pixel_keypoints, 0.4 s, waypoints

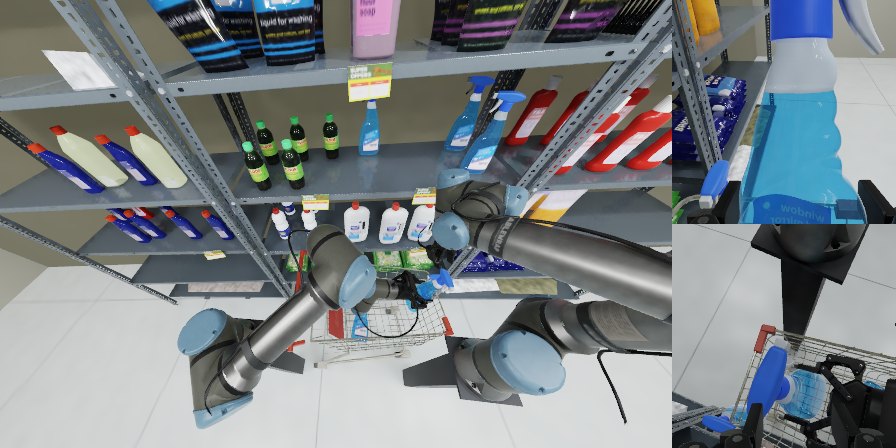R 378 136 659, 20 86 46, -93 31 -18, 50. L 394 292 813, 94 16 29, 8 75 -66, 78. Camera 479, -7 -65 -75

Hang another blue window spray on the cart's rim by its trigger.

R610515500616552501598564498 L572610470600608493590589460
